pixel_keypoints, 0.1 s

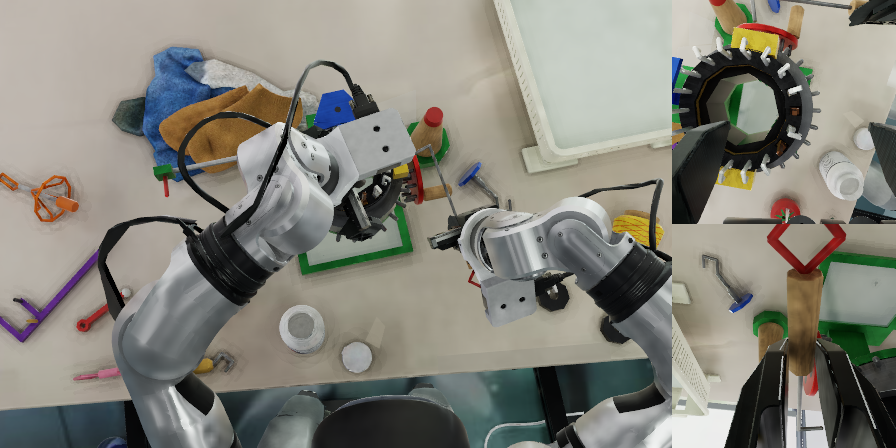R 144 11 769, -10 -5 99, -94 34 -8, 14. L 21 -35 703, 40 9 91, 38 89 -25, 80. Camera 927, 0 -26 -96

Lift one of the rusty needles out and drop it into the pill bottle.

R659528495631510495615519496 L469422500540518499501383501
